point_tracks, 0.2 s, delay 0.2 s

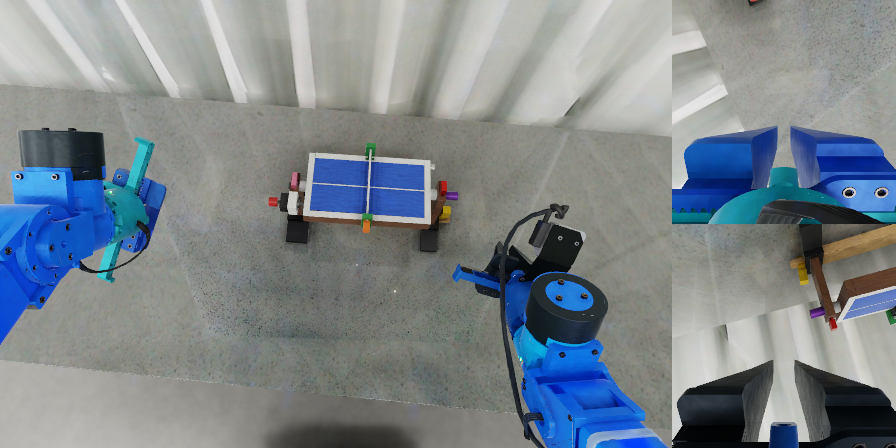R 234 38 592, 8 -57 82, -95 -29 -11, 18. L -238 -27 569, 3 -17 98, -38 91 17, 11. Camera 750, 0 -38 -92
0: (531.5, 317.2, 0.494)
1: (518.3, 255.9, 0.594)
2: (493.1, 248.0, 0.590)
10: (105.7, 218.6, 0.451)
11: (152.4, 214.5, 0.572)
12: (159.5, 193.3, 0.567)

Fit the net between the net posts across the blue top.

0: (547.2, 296.6, 0.494)
1: (526.3, 244.4, 0.600)
2: (502.3, 235.7, 0.595)
10: (105.5, 218.4, 0.451)
11: (152.3, 214.3, 0.572)
12: (159.4, 193.3, 0.567)
